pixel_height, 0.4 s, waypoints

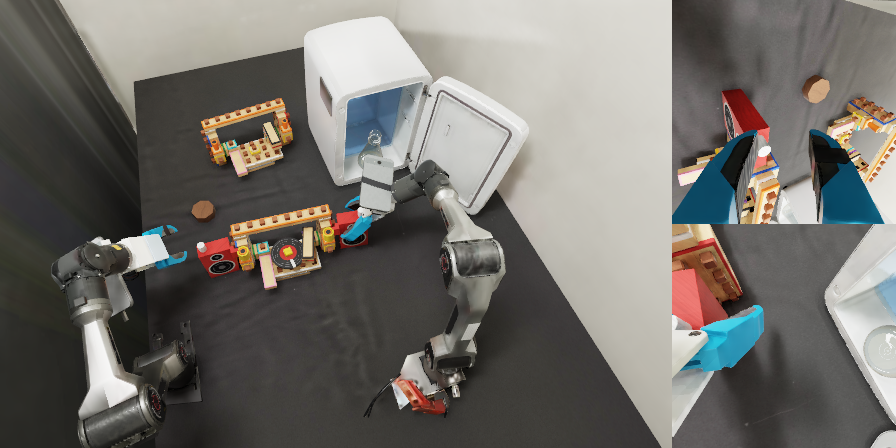R 48 955 573, -61 78 14, 16 -5 99, 84. L -370 840 441, 8 83 55, -40 -48 78, 45. Camera 1030, 1 86 51, 100 -1 0

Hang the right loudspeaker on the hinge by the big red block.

R354232077498501498501 L176243190500500500501
